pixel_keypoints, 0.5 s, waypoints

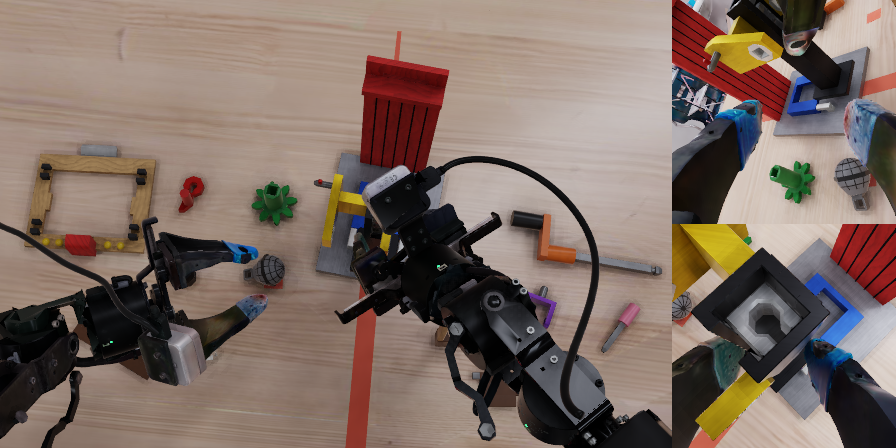R 42 9 848, -38 -33 86, 84 -52 18, 33. L -74 49 808, 92 -27 29, 13 89 44, 44. Camera 909, 0 -33 -94

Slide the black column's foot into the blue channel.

R606590507536528510553512503 L290640500425621499414538501
